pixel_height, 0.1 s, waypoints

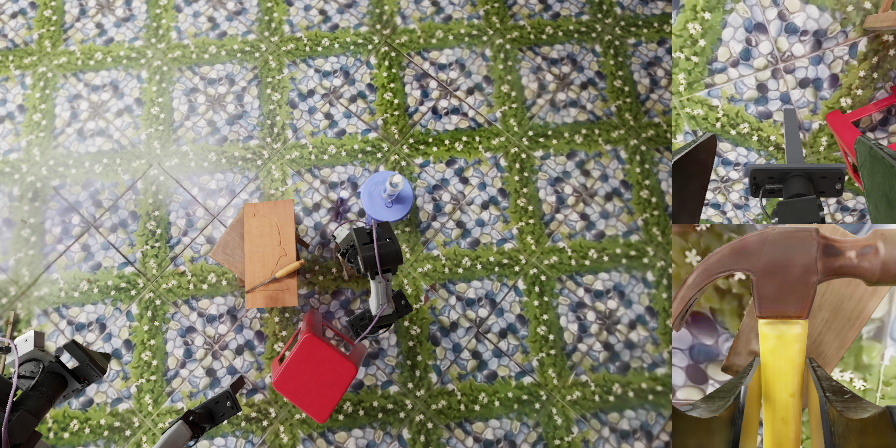R 61 1255 92, -37 89 26, 68 7 73, 27. L -568 797 -192, -21 89 41, 87 -2 49, 87. Camera 1483, 0 99 17, 100 0 0

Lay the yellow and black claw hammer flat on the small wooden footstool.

R350251205512510502473 L086367686
